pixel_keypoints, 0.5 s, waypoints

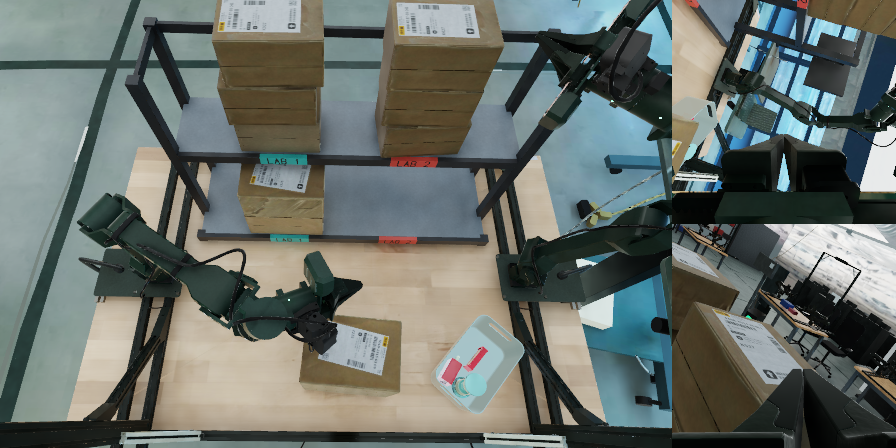R 291 -258 569, -79 -58 21, 55 -82 -18, 0. L 33 106 704, 90 -26 35, 7 -70 -71, 0. Camera 1028, 3 -43 -90

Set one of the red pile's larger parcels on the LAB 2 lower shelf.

R787289500 L400696606464668609462677606
